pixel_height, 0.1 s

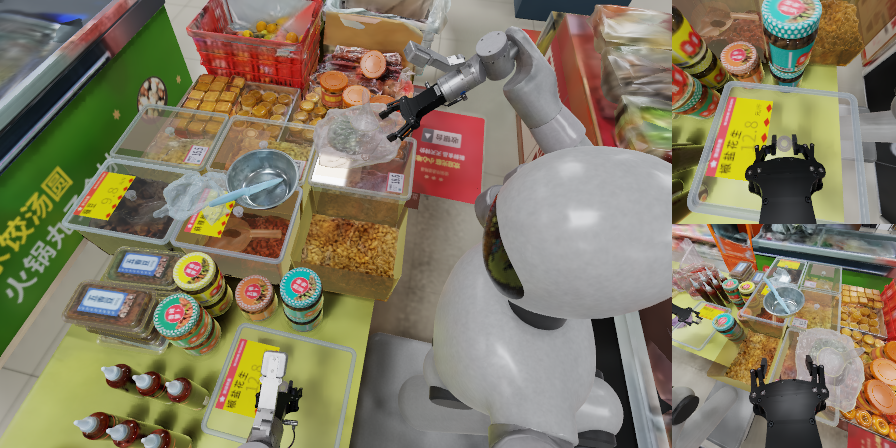R 131 592 667, -80 59 -12, -16 -1 99, 71. L -112 863 136, 4 77 63, 100 1 -8, 28. Camera 992, 1 84 55, 100 -1 0

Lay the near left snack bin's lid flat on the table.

L287389072501500499484
